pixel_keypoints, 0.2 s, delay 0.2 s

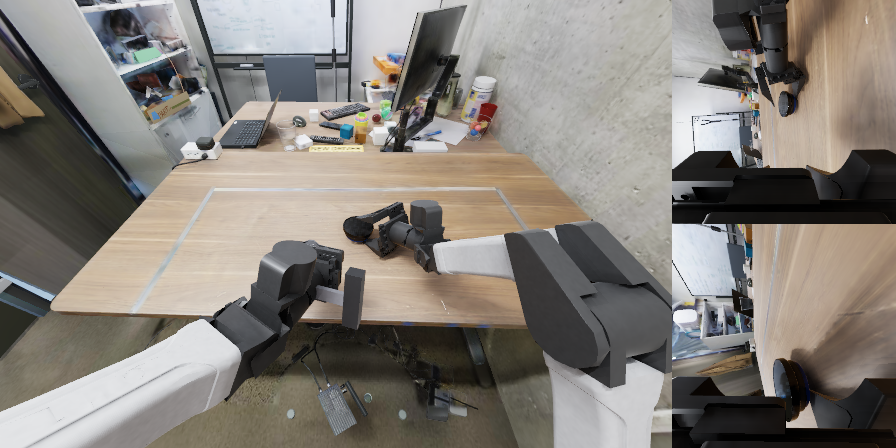R 75 18 655, -52 -25 82, 24 88 42, 73. L -56 66 495, 35 -27 90, -5 95 30, 55. Camera 532, -1 -69 -73

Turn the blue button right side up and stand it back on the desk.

R556528491523495507527520482 L440587499473571501472520498
